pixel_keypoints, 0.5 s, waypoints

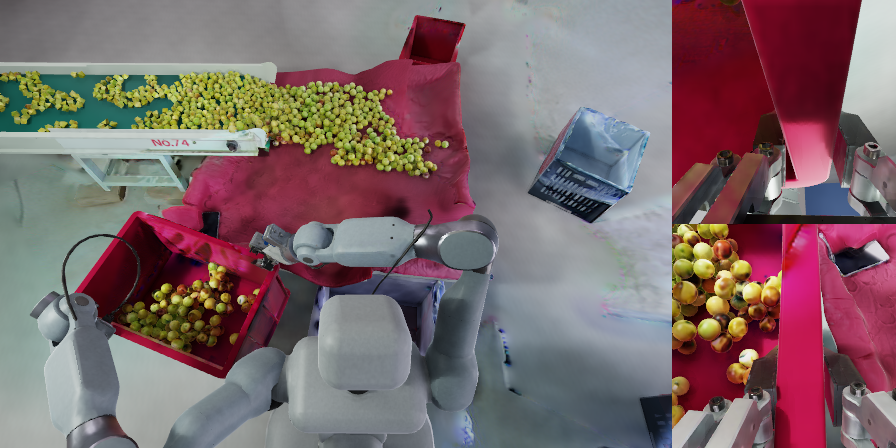R -245 107 1058, -64 20 74, 28 -83 48, 24. L -699 253 968, -50 20 84, -45 77 -45, 23. Camera 1624, 0 -51 -86

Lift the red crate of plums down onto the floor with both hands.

R440552512418564516420555505 L246642510247644514253635503
